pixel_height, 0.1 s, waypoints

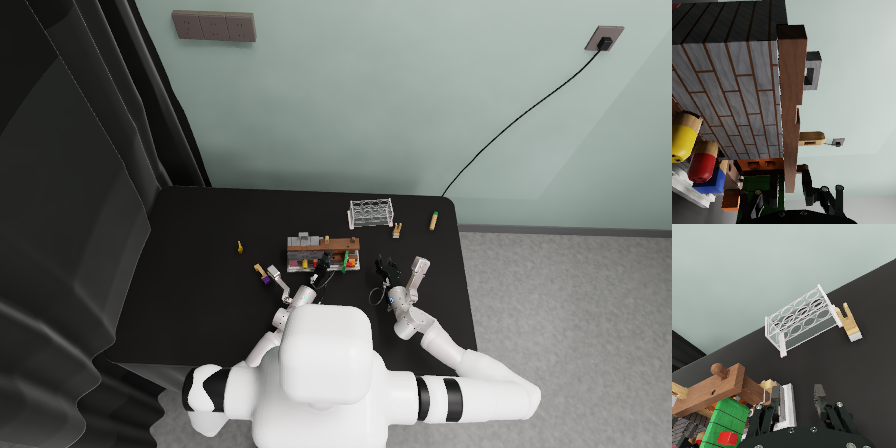R 194 1180 602, -18 28 94, 86 51 1, 35. L 7 1175 613, 45 0 89, 0 -100 0, 24. Camera 1309, 2 85 53, 100 -3 0

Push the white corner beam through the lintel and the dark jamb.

R391251130495499484501 L329256134500500500499
